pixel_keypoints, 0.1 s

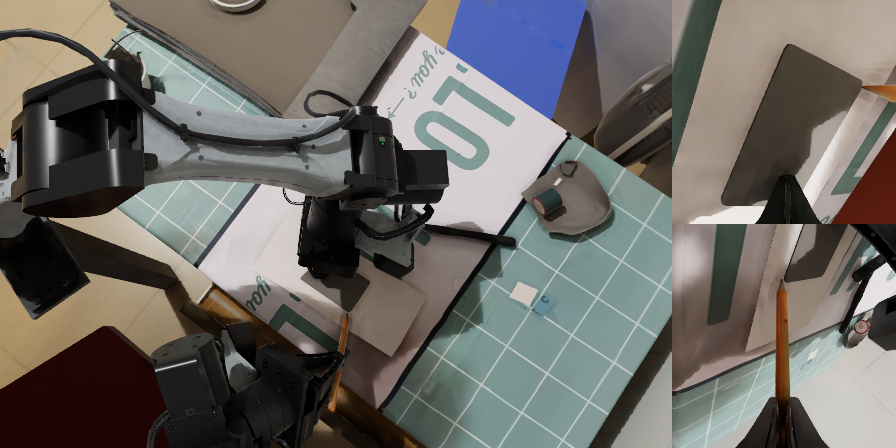R -5 154 729, 64 -29 71, 14 -87 -48, 7. L -19 56 808, -17 60 78, -7 78 -62, 0. Camera 822, 0 -16 -99

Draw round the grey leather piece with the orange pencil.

R409784503487716502489695507 L499482514481577515482557514
